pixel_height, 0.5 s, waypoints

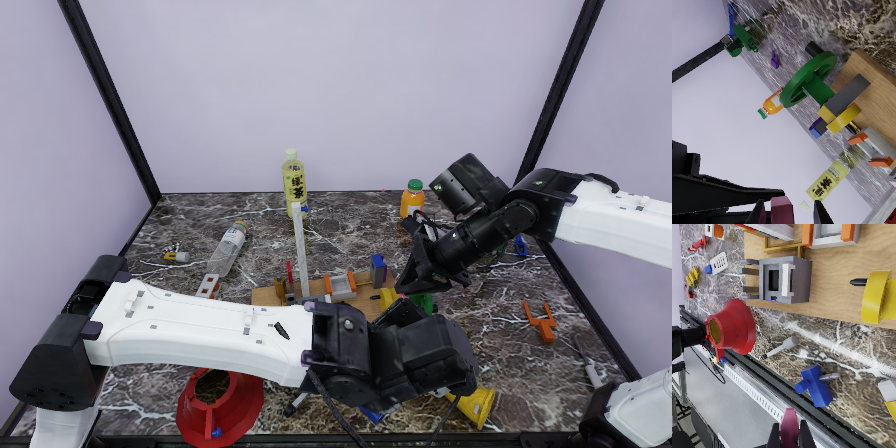R 105 448 361, -63 78 1, 77 62 16, 10. L 102 458 319, 34 47 81, -64 75 -17, 28. Camera 653, -1 65 76, 100 1 0

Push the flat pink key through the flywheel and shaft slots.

R404287204500500500490 L407312200500500498499
